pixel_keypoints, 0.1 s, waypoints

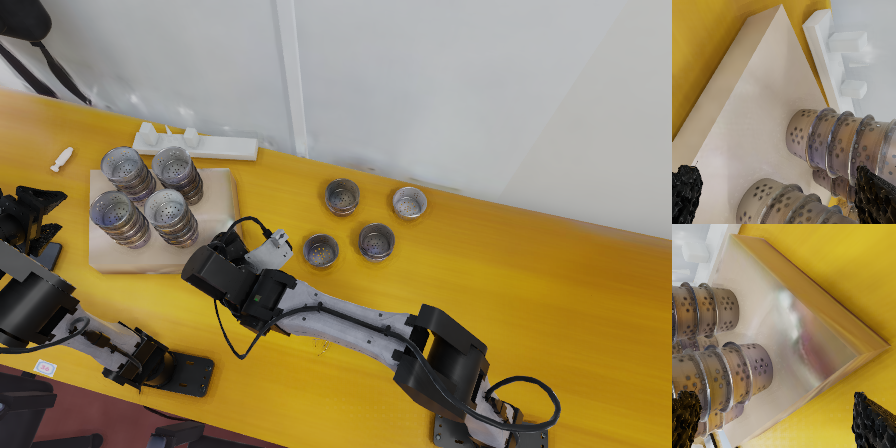R -189 53 860, -32 -34 88, 46 76 46, 76. L -529 -23 895, 34 -35 87, 42 -77 -47, 76. Camera 946, 0 -42 -91

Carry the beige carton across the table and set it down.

R407586503382513502411570502 L162518502227451500218513503
